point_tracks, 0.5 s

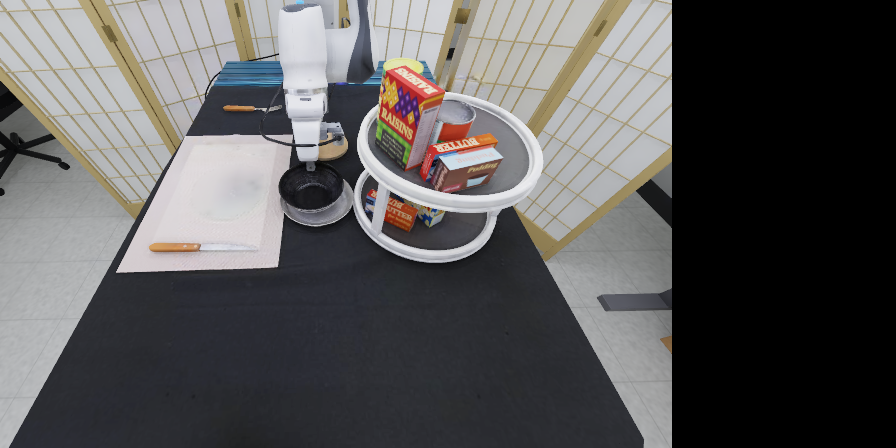R -57 -138 611, 3 86 51, 5 51 -86, 3. Camera 459, 0 -61 -79
0: (306.7, 106.9, 0.551)
1: (311.1, 162.1, 0.621)
2: (310.9, 165.3, 0.601)

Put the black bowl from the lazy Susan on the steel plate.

0: (309.8, 112.2, 0.559)
1: (313.6, 166.4, 0.628)
2: (313.4, 169.2, 0.611)
